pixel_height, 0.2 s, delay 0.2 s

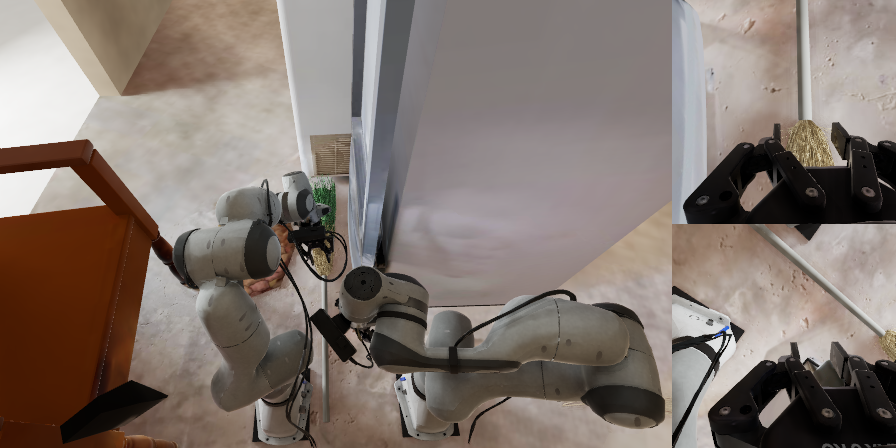R 34 950 287, -2 100 7, -62 -7 78, 38. L -77 1141 581, 22 85 -48, -97 24 -3, 55. Camera 1238, -2 84 54, 100 2 0

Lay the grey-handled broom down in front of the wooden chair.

R356327289500500500501 L322262097499501499499
